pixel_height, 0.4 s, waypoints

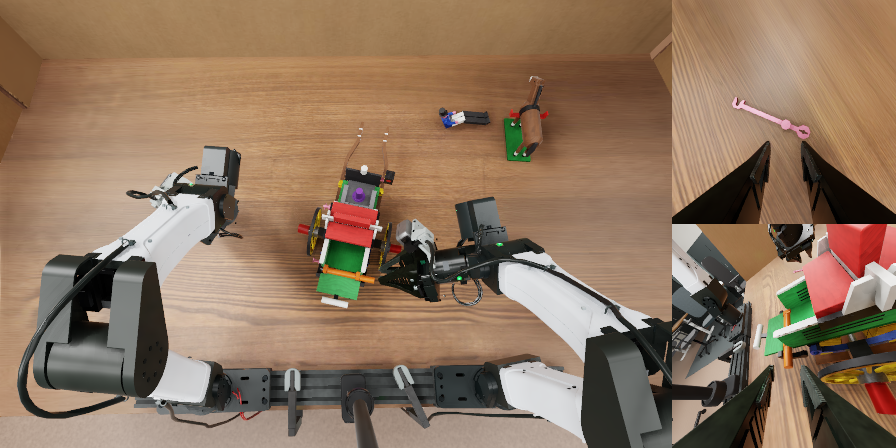R 89 683 137, -90 44 -5, 20 51 84, 30. L -277 736 268, -47 85 25, 46 0 89, 33. Camera 791, 0 95 32, 100 0 0

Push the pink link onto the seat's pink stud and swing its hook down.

R386275107500500500501 L199220017500545503499
